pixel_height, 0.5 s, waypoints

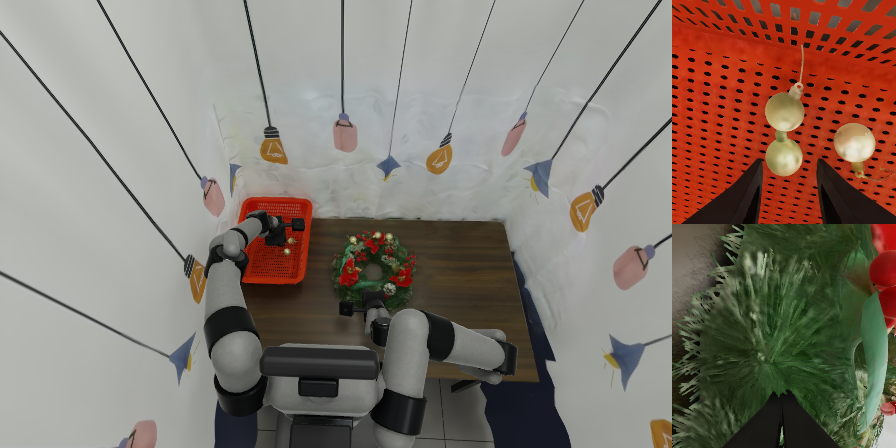R 102 1199 430, -8 73 67, -1 -68 74, 0. L -209 1200 640, 16 99 7, 14 5 -99, 34. Camera 1244, -1 86 51, 100 1 0

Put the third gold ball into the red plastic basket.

R370300033496500500500 L283228128503503500501
